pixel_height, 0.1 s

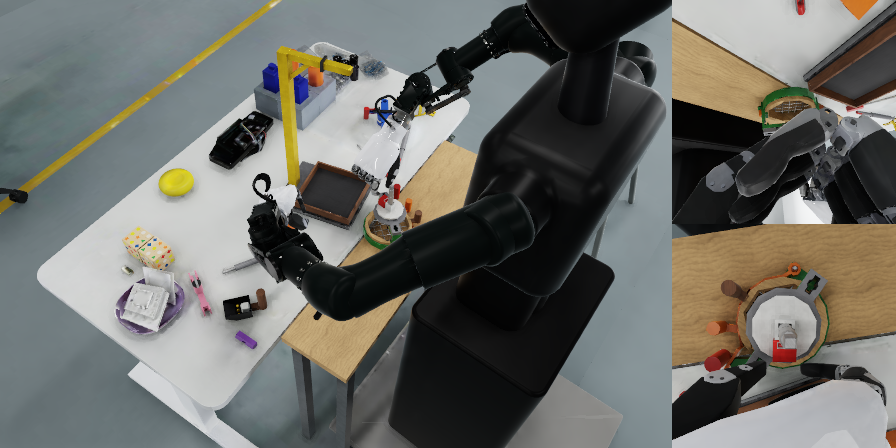R 117 1009 909, 17 97 -19, -69 -2 -73, 27, tips -15 120 192, -16 174 200, -26 128 150, -48 134 143, -69 139 137. L -64 985 807, 67 70 25, -24 -11 96, 20, tips 57 135 191, 60 178 200, 60 135 146, 80 139 136, 101 145 128. Camera 1143, 0 78 62, 100 0 0

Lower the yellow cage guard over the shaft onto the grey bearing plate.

R384179158498507502506t500501500i500500500 L306216158500500500503t500501500i500499500
